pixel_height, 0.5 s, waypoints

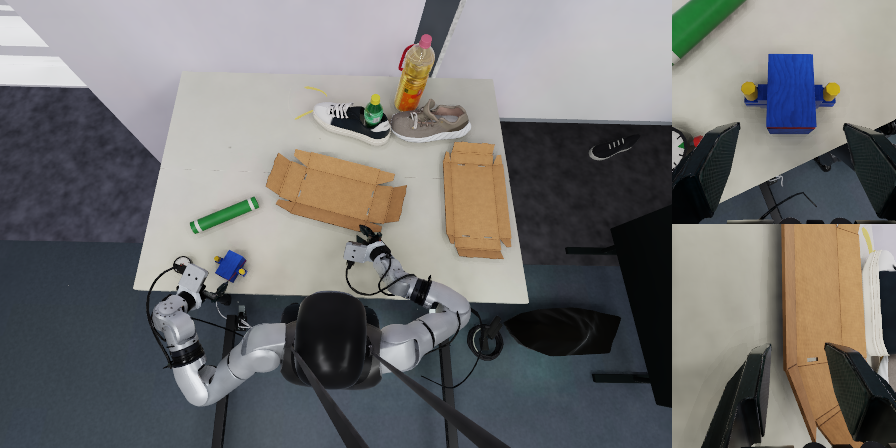R 88 954 301, -39 54 75, 17 -75 63, 35. L -314 909 157, 31 71 63, 90 0 -45, 72. Camera 1000, 2 95 33, 100 -2 0

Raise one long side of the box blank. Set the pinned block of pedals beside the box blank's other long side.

R355227033501500500501 L225274037500500500501
